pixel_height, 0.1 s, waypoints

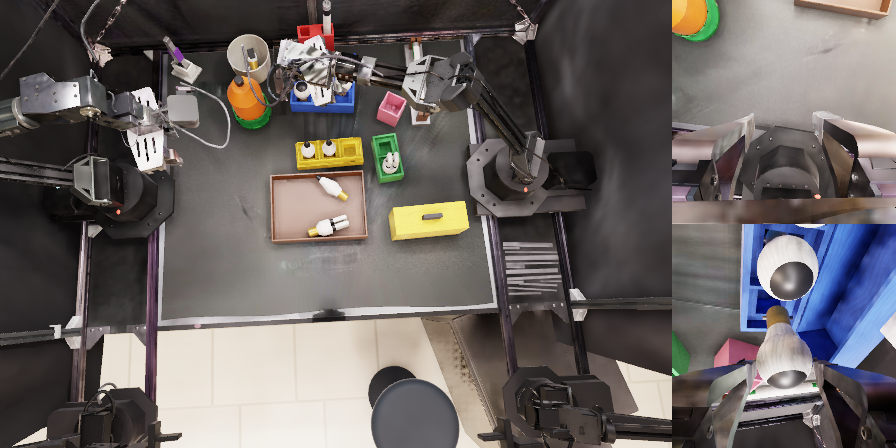R 13 909 531, 47 85 23, -17 -17 97, 43. L -321 767 302, 15 99 3, 21 0 -98, 47. Camera 1020, 0 98 19, 100 0 0

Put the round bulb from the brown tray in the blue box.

R343088087498500497457 L176148254500500500499
